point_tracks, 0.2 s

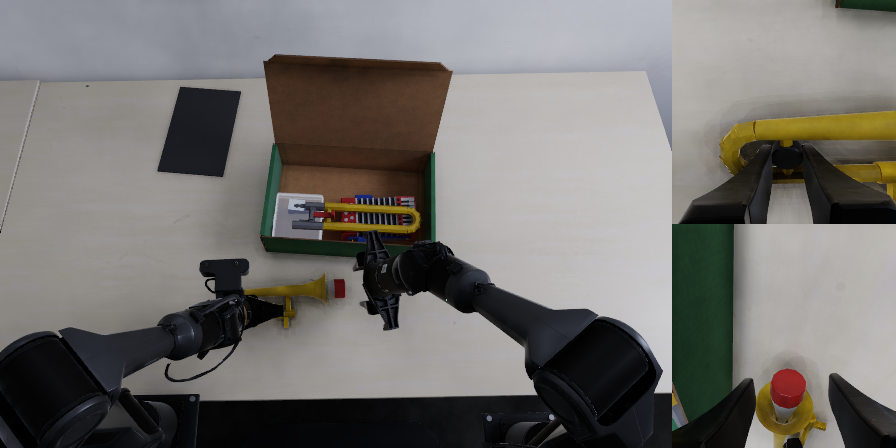R 50 107 873, -35 23 91, 20 97 -16, 54. L -172 154 900, -3 8 100, 100 -4 3, 22. Camera 911, -1 -39 -92
0: (395.1, 275.6, 0.764)
1: (360.0, 264.0, 0.879)
2: (368.6, 305.0, 0.867)
10: (229.9, 314.9, 0.781)
11: (253.5, 307.3, 0.901)
12: (230.6, 308.3, 0.900)

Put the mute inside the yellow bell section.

0: (406.7, 277.8, 0.758)
1: (368.4, 264.3, 0.872)
2: (383.9, 304.3, 0.867)
10: (223.6, 310.9, 0.753)
11: (244.0, 302.0, 0.873)
12: (232.7, 302.4, 0.873)
